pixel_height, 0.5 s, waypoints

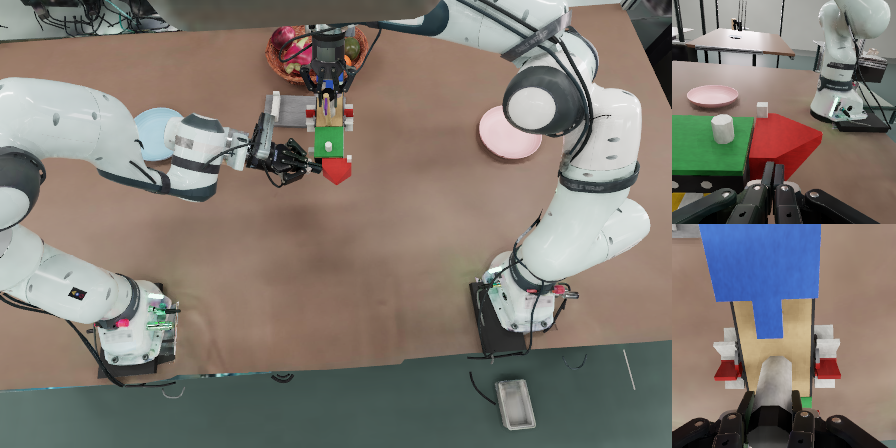R -23 830 628, -2 91 -42, 100 0 -4, 31. L -54 890 470, 93 35 -8, -4 -13 -99, 0. Camera 1121, 0 94 34, 100 1 0

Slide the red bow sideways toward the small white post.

R327102293499501500469 L295165239507497493540
